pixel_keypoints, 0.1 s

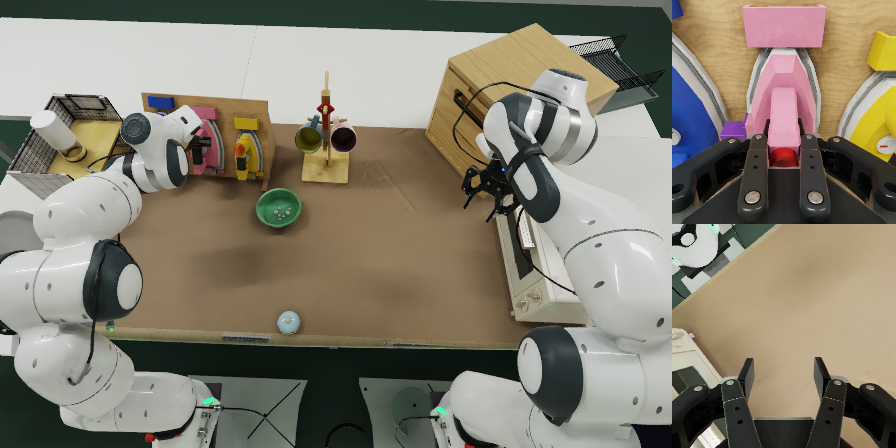R 346 -30 897, -20 69 69, -76 -55 34, 58. L -422 -250 1135, 4 -13 99, 100 8 -3, 25. Camera 1046, 1 -48 -88

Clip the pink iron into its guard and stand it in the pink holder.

R666424500656495498626468501 L348377505369380504362379504
